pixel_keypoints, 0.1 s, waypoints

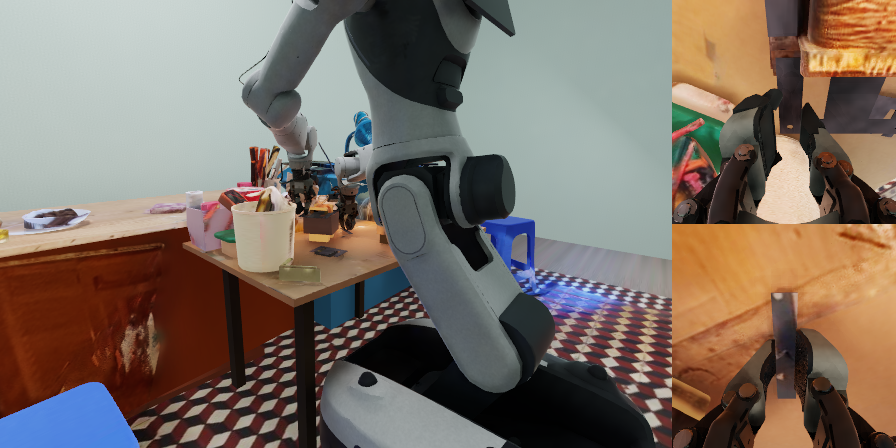R 38 16 1381, -6 91 41, 94 -8 32, 13. L -113 -42 1199, 1 96 29, 96 7 -28, 13. Camera 352, 0 -97 -23

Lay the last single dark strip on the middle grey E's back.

R513462502509504503513504500 L466430503470481505464481502
